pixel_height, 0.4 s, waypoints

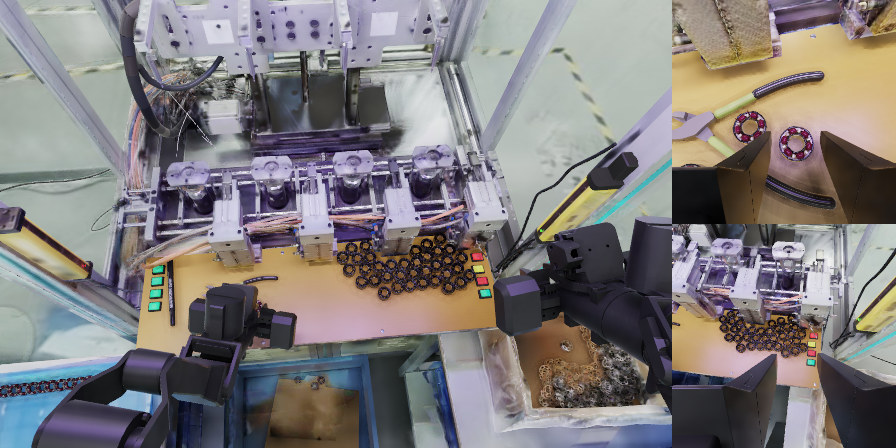R 266 522 197, -14 77 62, 97 0 22, 29. L -149 809 233, 10 75 66, 99 0 -16, 37. Camera 832, 1 89 45, 100 -1 0

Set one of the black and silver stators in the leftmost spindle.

R538273311500500500502 L252303047500500500499
